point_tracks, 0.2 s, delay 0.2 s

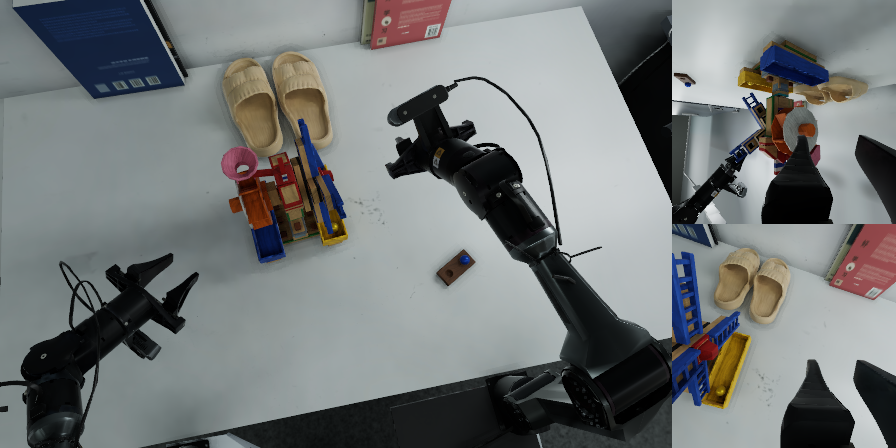R 123 -140 748, -24 -40 88, 87 -48 2, 35. L -253 77 748, 51 -52 68, -81 -57 16, 47. Camera 930, 0 -29 -96
0: (445.6, 157.8, 0.642)
1: (397.3, 145.6, 0.748)
2: (427.0, 129.2, 0.749)
10: (117.8, 321.0, 0.666)
11: (164.0, 259.4, 0.753)
12: (195.0, 283.6, 0.742)

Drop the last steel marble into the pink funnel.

0: (466.0, 176.5, 0.666)
1: (416.6, 167.5, 0.775)
2: (449.3, 150.1, 0.777)
10: (117.8, 320.9, 0.665)
11: (163.7, 259.2, 0.753)
12: (195.1, 283.7, 0.742)
